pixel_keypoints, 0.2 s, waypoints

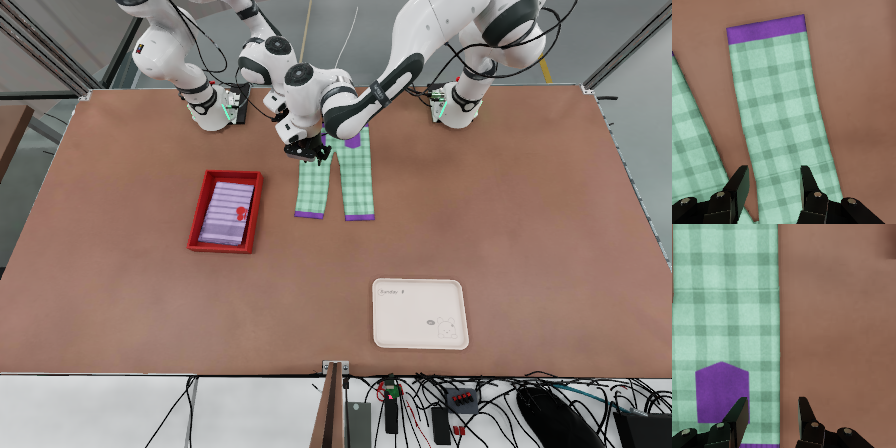R -150 -369 1040, 2 34 94, -100 1 1, 46. L -83 -226 930, 0 34 94, -97 -24 9, 46. Camera 939, -2 -33 -94

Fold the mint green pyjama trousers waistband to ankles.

R458329500472362500454363500 L465395522462423518477426521
